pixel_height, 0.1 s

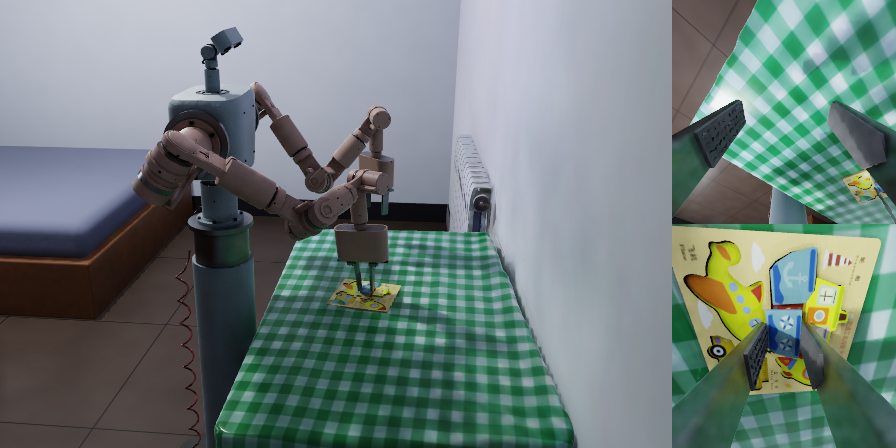R 87 840 1777, 10 99 2, 95 -9 -31, 31. L 138 743 2200, 2 100 2, 60 0 -80, 82. Camera 869, 0 34 94, 100 0 0

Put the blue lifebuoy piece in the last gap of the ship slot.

R367286025501500500496 L376207126500500500499
